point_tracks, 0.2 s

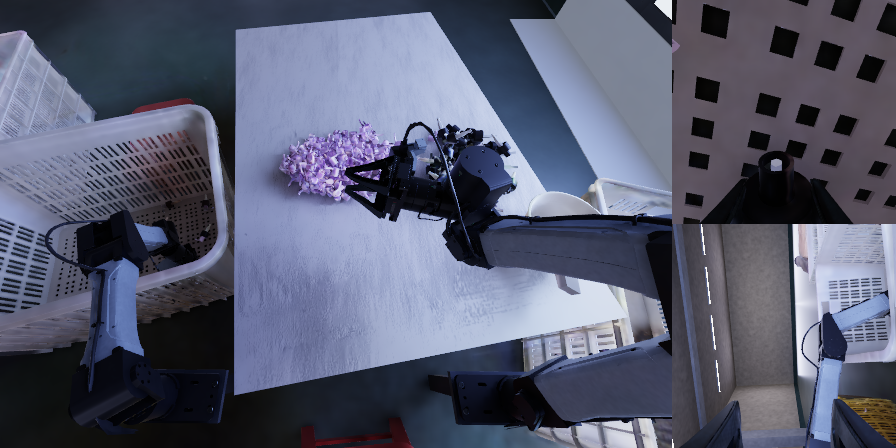R 30 -73 459, -96 -23 13, 1 48 88, 45. L -521 158 996, -2 44 90, -54 -76 37, 29. Camera 572, 0 -46 -89
0: (423.9, 196.3, 0.443)
1: (354.4, 169.0, 0.430)
2: (352.6, 192.7, 0.488)
10: (180.2, 255.5, 0.889)
11: (194.2, 261.1, 1.005)
12: (198.7, 271.8, 0.987)

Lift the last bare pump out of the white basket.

0: (423.8, 196.4, 0.443)
1: (354.4, 168.9, 0.430)
2: (352.5, 192.9, 0.488)
10: (178.2, 253.4, 0.885)
11: (194.0, 262.1, 0.996)
12: (195.9, 266.6, 0.989)
